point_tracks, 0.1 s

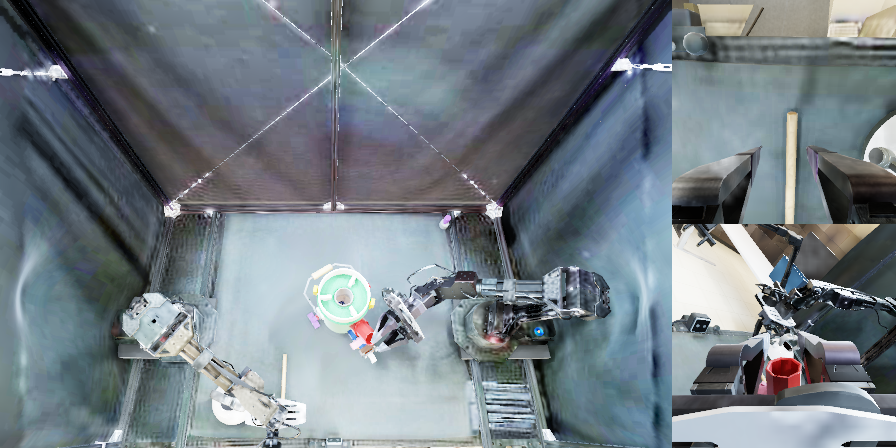R 104 296 941, -77 61 -18, -51 -77 -39, 27. L -148 516 1039, 1 47 88, -100 2 0, 34. Camera 1228, 1 -45 -89
0: (413.6, 311.8, 0.962)
1: (382.3, 349.2, 0.950)
2: (373.5, 337.1, 0.932)
10: (275.3, 410.4, 0.933)
11: (272.2, 412.4, 1.039)
12: (292.0, 412.0, 1.039)

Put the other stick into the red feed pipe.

0: (414.2, 312.2, 0.964)
1: (383.0, 349.6, 0.952)
2: (374.1, 337.3, 0.933)
10: (274.7, 410.0, 0.963)
11: (270.2, 410.7, 1.069)
12: (289.6, 410.5, 1.071)
